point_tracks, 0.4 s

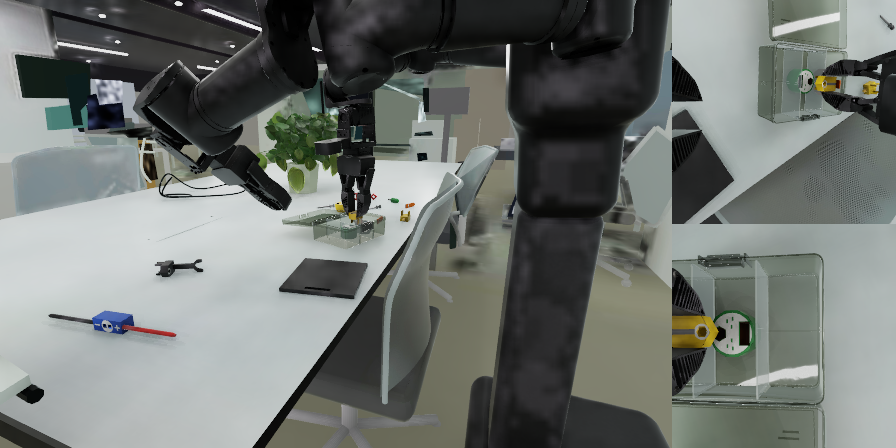R 51 -33 955, 2 96 28, -73 -18 66, 24. L -111 -42 749, 63 55 56, 65 3 -76, 22. Camera 297, -1 -96 -28
0: (355.7, 164.2, 0.921)
1: (362.5, 212.6, 0.940)
2: (349.4, 210.0, 0.969)
10: (234.6, 165.5, 0.683)
11: (286.7, 203.2, 0.733)
12: (275.6, 203.5, 0.765)

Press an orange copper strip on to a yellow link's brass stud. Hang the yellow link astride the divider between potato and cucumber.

0: (355.7, 164.5, 0.921)
1: (364.7, 213.4, 0.936)
2: (347.0, 209.6, 0.975)
10: (234.7, 165.7, 0.682)
11: (286.9, 203.3, 0.733)
12: (275.6, 203.6, 0.765)
